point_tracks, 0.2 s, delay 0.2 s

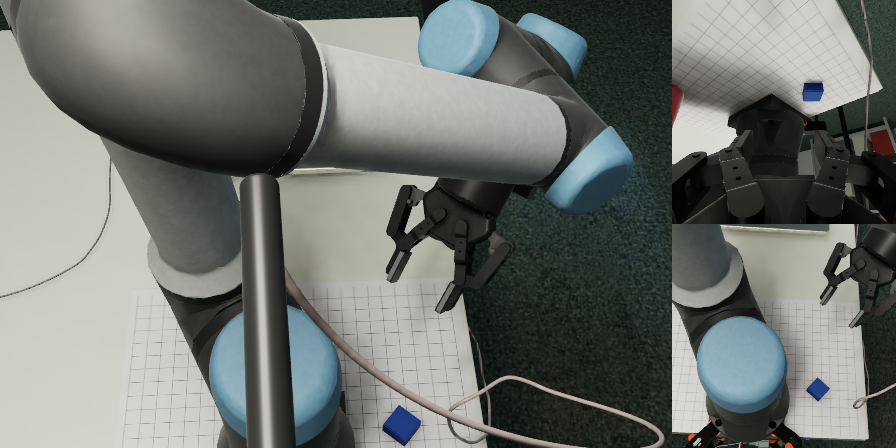R 93 66 912, -43 87 25, 79 49 -36, 55. Camera 918, 0 -59 -81
0: (473.0, 187.8, 0.882)
1: (393.3, 267.1, 0.925)
2: (450.2, 302.8, 0.898)

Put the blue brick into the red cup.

0: (490.9, 280.8, 0.928)
1: (407.9, 353.4, 0.952)
2: (463.4, 391.0, 0.925)
